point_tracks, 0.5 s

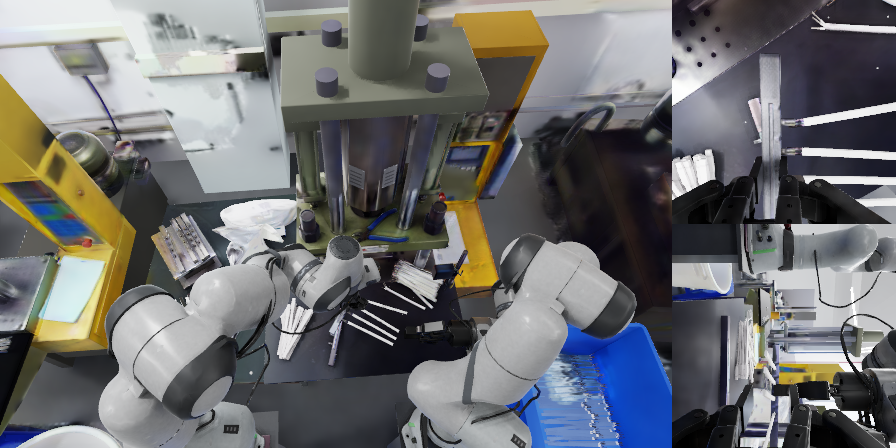R 208 309 1149, -100 0 3, -2 -54 -84, 36. L 29 240 1194, 3 54 84, 88 38 -28, 17. Camera 1327, -2 -53 -85
0: (452.0, 333.3, 1.146)
1: (408.2, 336.1, 1.173)
2: (410.7, 329.9, 1.125)
10: (345.3, 288.9, 1.093)
11: (351.5, 308.2, 1.189)
12: (340.3, 302.6, 1.200)

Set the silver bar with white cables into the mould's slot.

0: (452.1, 333.3, 1.146)
1: (408.2, 336.1, 1.172)
2: (410.7, 330.0, 1.125)
10: (342.1, 290.0, 1.081)
11: (344.9, 307.6, 1.181)
12: (338.8, 304.4, 1.186)
